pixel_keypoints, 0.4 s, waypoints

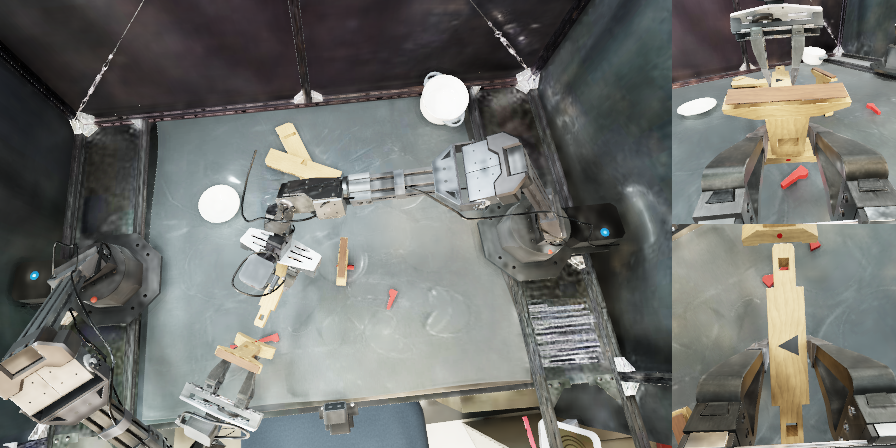R -118 119 810, -19 75 63, -92 -35 15, 32. L -173 251 766, 38 -88 30, 93 36 -12, 33. Camera 923, -2 -31 -95

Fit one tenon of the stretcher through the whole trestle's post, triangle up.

R448521487444590490435585484 L380794495414701499404694493
